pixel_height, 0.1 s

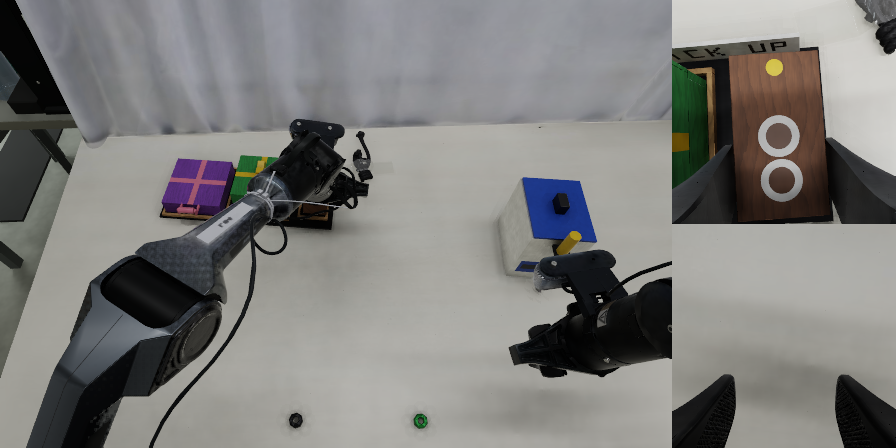R 268 528 168, -2 99 17, 99 0 14, 53. L -33 599 469, -4 88 47, 99 8 -8, 42. Camera 655, 0 83 56, 100 0 0

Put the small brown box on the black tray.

R557351127500500500501 L315194048493500493489
